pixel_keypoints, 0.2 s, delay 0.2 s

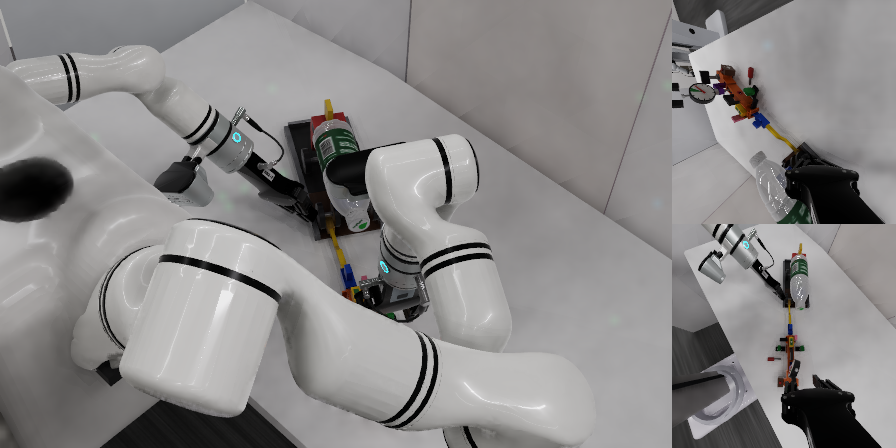R 64 105 1066, -4 46 89, 96 -22 15, 38. L -38 -13 1319, 66 55 51, -58 -5 81, 0. Camera 1012, 0 -66 -75

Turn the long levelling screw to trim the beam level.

R572637487529709485582680492 L399404492456478492463479492
